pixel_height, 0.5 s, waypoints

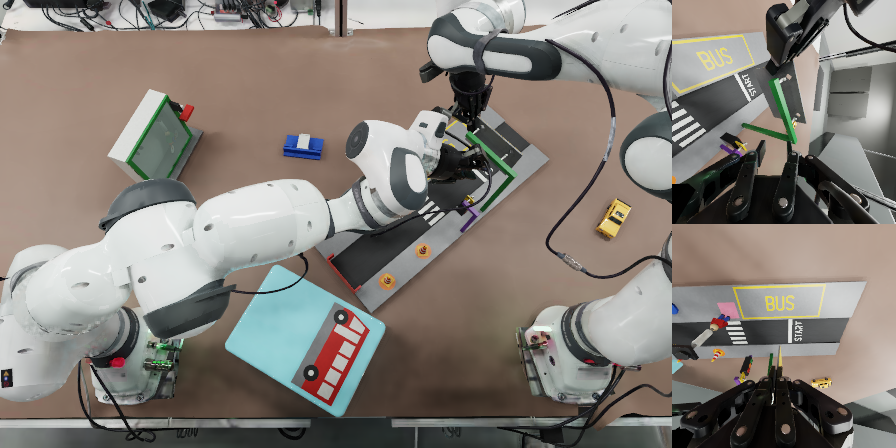R 332 842 560, 32 86 -39, 77 0 63, 4. L 316 809 419, 81 58 13, 57 -82 10, 34. Camera 1045, -1 94 34, 100 1 0

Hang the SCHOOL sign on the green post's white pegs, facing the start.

R471127201497503504496 L479171235500500500501
